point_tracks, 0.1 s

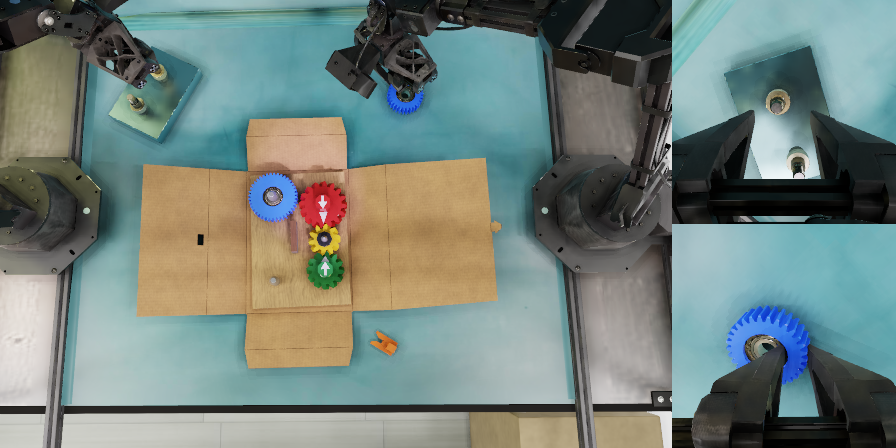R 109 -253 857, 16 33 93, -66 -66 35, 14. L -311 -270 763, 22 -9 97, 71 69 -10, 41. Camera 823, 0 -18 -98
0: (393.6, 36.1, 0.745)
1: (403.5, 88.2, 0.851)
2: (389.9, 77.5, 0.863)
10: (86.6, 32.5, 0.646)
11: (154.5, 67.8, 0.760)
12: (128.6, 42.5, 0.766)

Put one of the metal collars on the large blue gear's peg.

0: (393.6, 36.2, 0.746)
1: (400.7, 86.0, 0.854)
2: (392.8, 79.7, 0.861)
10: (91.8, 32.0, 0.655)
11: (158.4, 67.4, 0.768)
12: (132.4, 42.3, 0.775)
